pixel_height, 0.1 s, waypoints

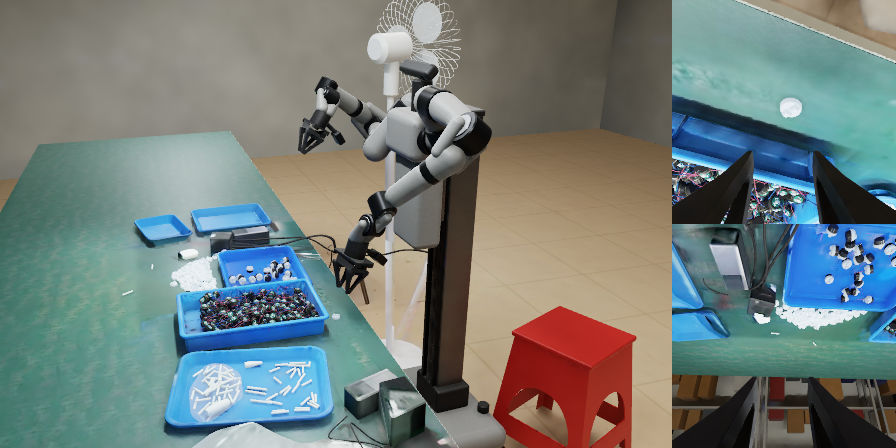R -106 486 2033, -50 84 -19, 36 1 -93, 31. L 22 750 1564, -28 95 -11, 59 9 -80, 37. Camera 836, 0 34 94, 100 0 0

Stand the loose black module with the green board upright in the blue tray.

R303149350500500500499 L344295067493534503499
